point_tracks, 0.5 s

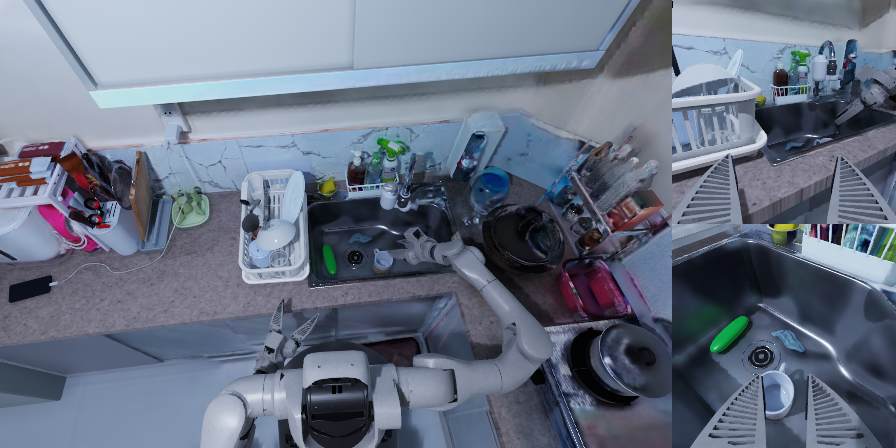R 237 96 1418, -44 0 90, 72 -60 35, 51. L -122 287 1182, 37 -63 68, 93 32 -20, 119. Camera 1462, -1 -52 -85
0: (413.8, 249.8, 1.310)
1: (388.9, 253.3, 1.405)
2: (400.5, 242.3, 1.430)
10: (283.0, 339.9, 1.100)
11: (318.6, 317.0, 1.168)
12: (281.3, 301.9, 1.196)

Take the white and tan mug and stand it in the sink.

0: (415.3, 257.6, 1.192)
1: (386.5, 259.6, 1.288)
2: (404.8, 245.9, 1.316)
10: (282.9, 339.8, 1.100)
11: (318.6, 317.0, 1.168)
12: (281.2, 301.8, 1.196)
